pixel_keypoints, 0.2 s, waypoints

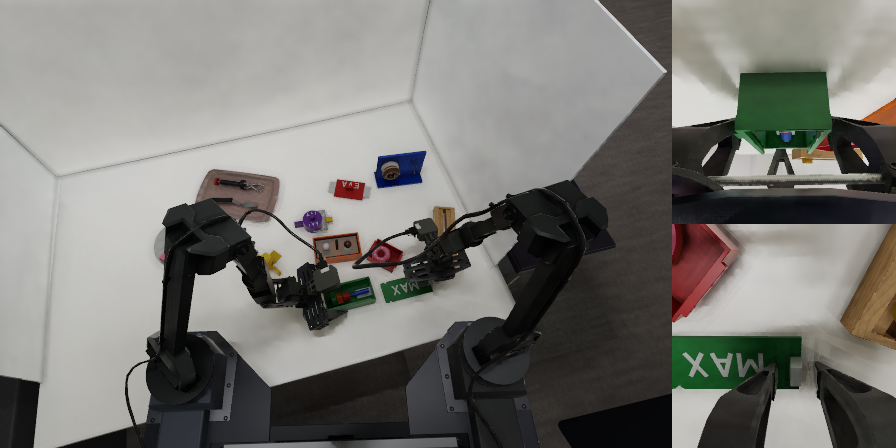R 233 141 969, 2 47 88, 97 -23 10, 27. L 5 178 940, 72 17 67, -23 -86 45, 67. Camera 942, -1 -47 -88

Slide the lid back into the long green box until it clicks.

R603557501589586502596583500 L464607501499590496505630505
